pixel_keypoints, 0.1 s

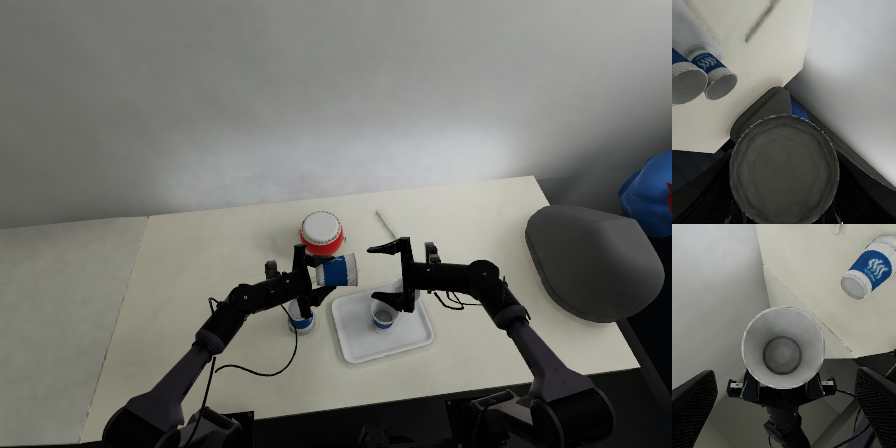R 90 108 825, -88 0 47, 11 97 20, 99. L -18 111 848, 75 -18 63, -7 -98 -21, 63. Camera 1067, -2 -56 -83

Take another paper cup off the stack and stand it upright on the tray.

R595578493539530488542611492 L448596492492550491494594489
